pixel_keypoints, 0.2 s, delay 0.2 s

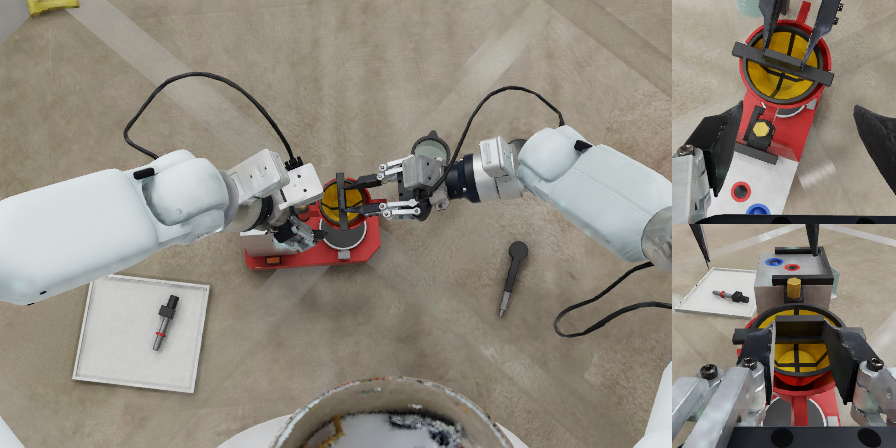R 17 -36 1307, -94 15 30, -7 -96 27, 30. L -29 -18 1270, 47 4 88, 37 90 -23, 70. Camera 1435, 0 -25 -97

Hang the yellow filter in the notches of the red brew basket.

R593442496514474500512454494 L434474500490522501469440500
